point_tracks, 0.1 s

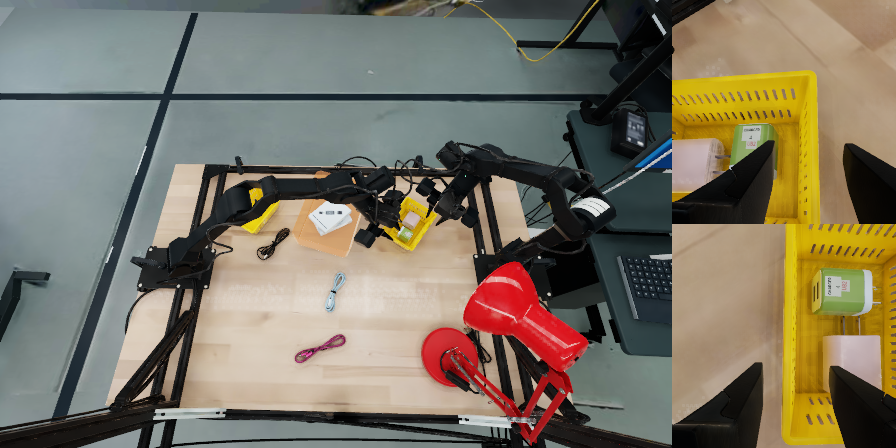R 292 -19 934, -34 62 71, -80 -58 13, 30. L 168 25 914, 64 59 48, -59 79 -19, 33. Camera 928, 0 -42 -91
0: (457.7, 189.9, 0.849)
1: (440.2, 222.6, 0.931)
2: (426.1, 212.8, 0.937)
10: (368.9, 207.4, 0.856)
11: (388.1, 239.8, 0.909)
12: (398.1, 225.5, 0.919)

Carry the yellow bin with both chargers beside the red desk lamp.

0: (456.9, 191.7, 0.855)
1: (439.4, 224.0, 0.937)
2: (425.6, 214.4, 0.943)
10: (369.2, 208.5, 0.861)
11: (388.2, 240.8, 0.914)
12: (398.1, 226.7, 0.924)
